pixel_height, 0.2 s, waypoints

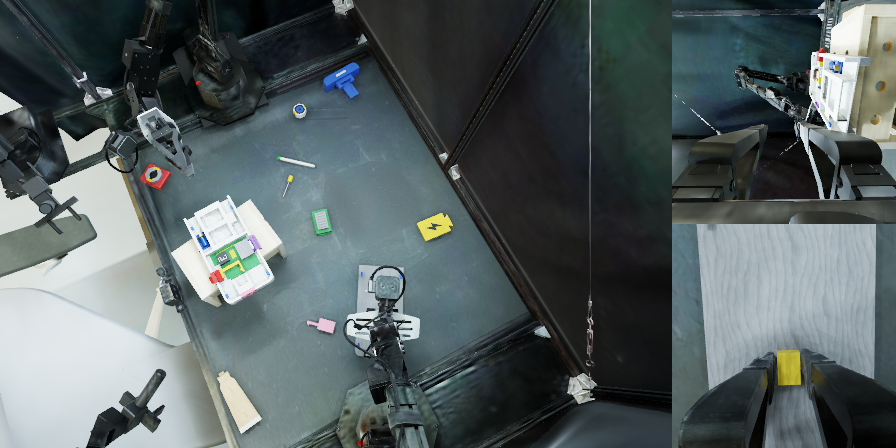R 103 1017 104, 3 91 42, 100 0 -6, 14. L -302 806 370, 50 2 -87, 0 100 2, 30. Camera 1037, 0 95 30, 100 0 0

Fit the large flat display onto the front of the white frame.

R381315032497500499486 L186170230499500500501
